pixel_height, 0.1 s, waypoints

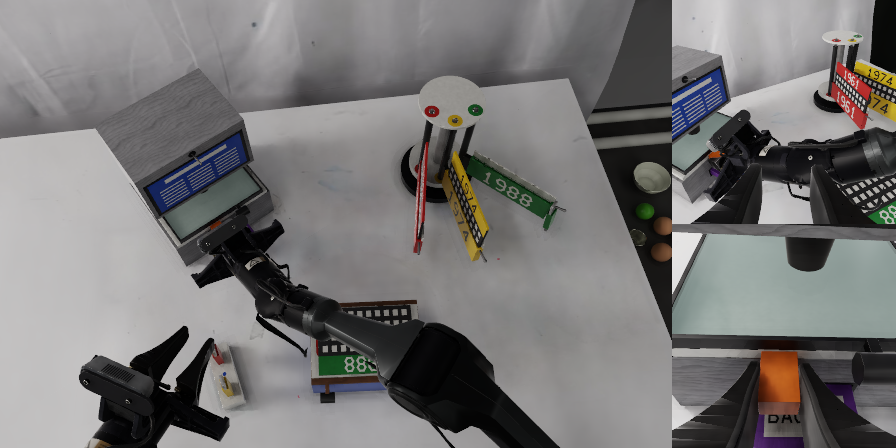R -215 874 455, -55 42 72, 79 0 61, 20. L -178 643 191, 38 29 88, 91 3 -41, 27. Camera 944, -2 88 47, 100 2 0

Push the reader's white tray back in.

R220232072501500501491 L193346301500500500501
